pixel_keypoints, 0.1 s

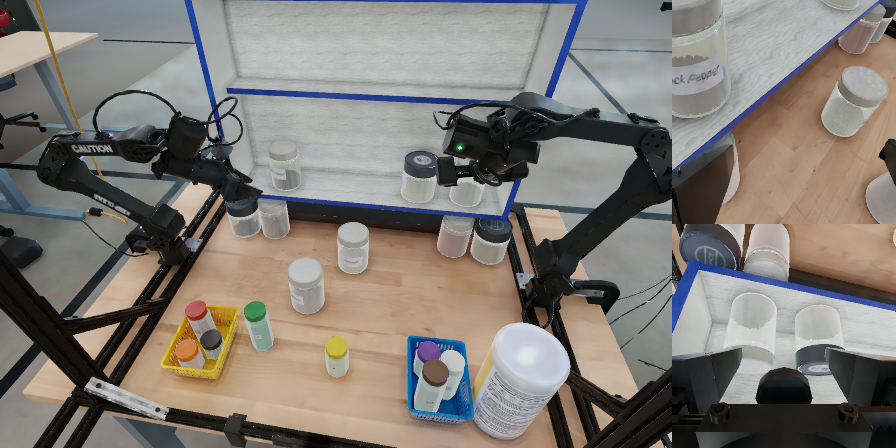R 288 -101 813, -3 13 99, -100 9 -4, 80. L -196 -90 873, 79 21 58, 46 43 -78, 79. Camera 740, -2 -75 -66

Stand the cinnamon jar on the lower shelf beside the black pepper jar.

R655407500655428500607434500 L358430502411469461413437477
